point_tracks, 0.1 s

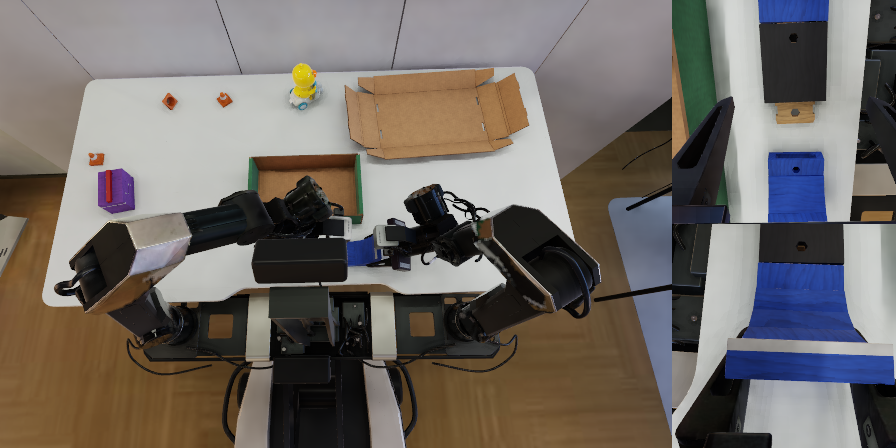R 77 61 820, -76 24 61, -6 -95 30, 54. L -34 48 762, 40 27 87, 2 95 -31, 83. Camera 820, 0 -31 -95
0: (419.5, 240.0, 0.747)
1: (372.4, 268.3, 0.808)
2: (369.4, 235.6, 0.831)
10: (289.8, 232.6, 0.657)
11: (319.8, 272.3, 0.746)
12: (319.3, 223.5, 0.778)

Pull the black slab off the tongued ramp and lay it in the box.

0: (419.5, 240.1, 0.747)
1: (371.5, 259.0, 0.815)
2: (370.2, 244.6, 0.825)
10: (295.8, 233.8, 0.662)
11: (323.0, 273.5, 0.752)
12: (322.4, 224.6, 0.784)
